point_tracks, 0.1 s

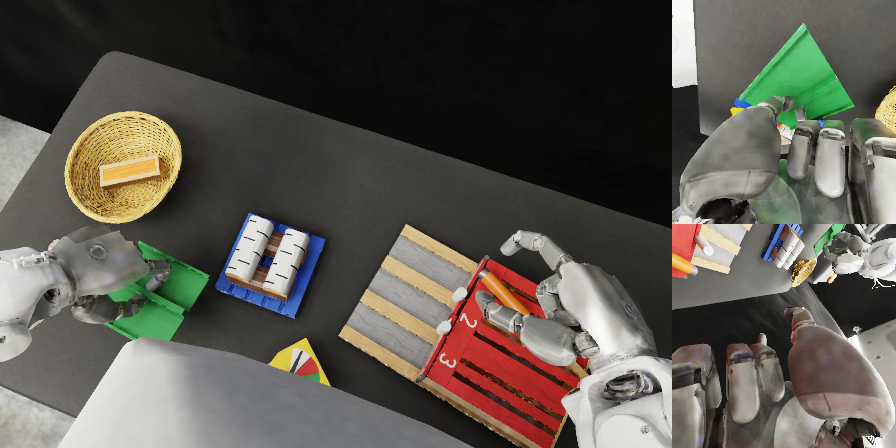R 183 60 623, -62 -13 77, -53 79 -30, 50, tips -49 -67 197, -47 -128 196, -21 -78 98, -2 -81 93, 17 -87 81. L -259 97 769, 7 42 90, 43 -83 35, 7, tips -39 91 189, -39 105 188, -19 78 100, 0 81 94, 19 84 83. Camera 842, 0 -36 -93
0: (606.4, 303.7, 0.530)
1: (513.1, 252.5, 0.633)
2: (485.2, 304.0, 0.612)
3: (-0.049, -0.067, 0.197)
4: (-0.047, -0.128, 0.196)
5: (-0.021, -0.078, 0.098)
6: (-0.002, -0.081, 0.093)
7: (0.017, -0.087, 0.081)
10: (111.1, 263.1, 0.661)
11: (154.3, 285.7, 0.774)
12: (143.5, 302.7, 0.764)
13: (-0.039, 0.091, 0.189)
14: (-0.039, 0.105, 0.188)
15: (-0.019, 0.078, 0.100)
16: (0.000, 0.081, 0.094)
17: (0.019, 0.084, 0.083)

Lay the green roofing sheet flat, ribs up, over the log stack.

0: (606.5, 303.8, 0.530)
1: (513.9, 251.5, 0.633)
2: (484.7, 305.1, 0.612)
4: (-0.046, -0.127, 0.196)
10: (134.4, 248.0, 0.660)
11: (174.1, 277.2, 0.771)
12: (166.0, 289.6, 0.764)
